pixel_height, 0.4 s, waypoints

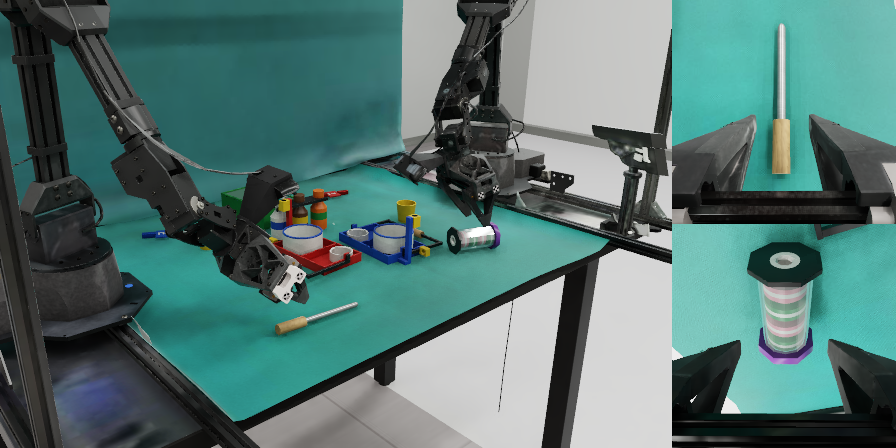R 255 390 1108, 28 95 9, -32 0 95, 61. L -62 398 807, 58 69 44, 62 -1 -79, 36. Camera 463, 0 35 94, 100 0 0

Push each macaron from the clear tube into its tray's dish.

R474214073500500500501 L289293060500501502501
